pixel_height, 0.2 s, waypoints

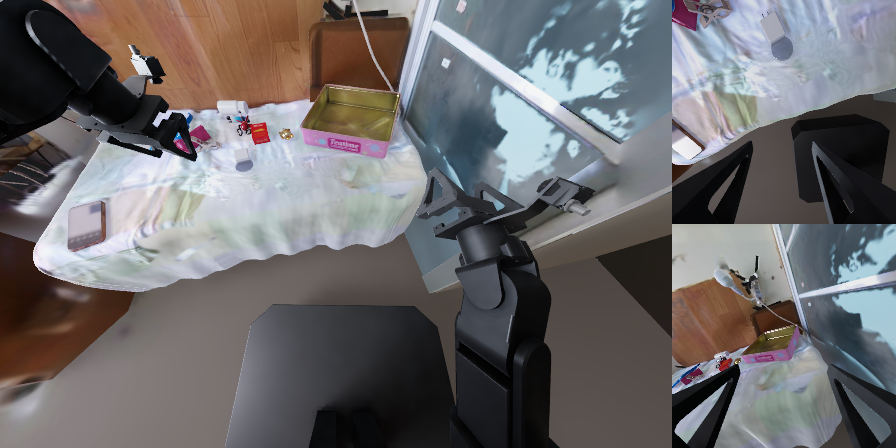R 201 231 214, -1 -4 100, 94 33 2, 99. L -303 234 291, 2 98 20, 99 0 -14, 69. Base. Camera 424, 0 86 51, 100 0 0

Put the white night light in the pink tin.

R459183193500500500500 L173153190500500500499 B509503496
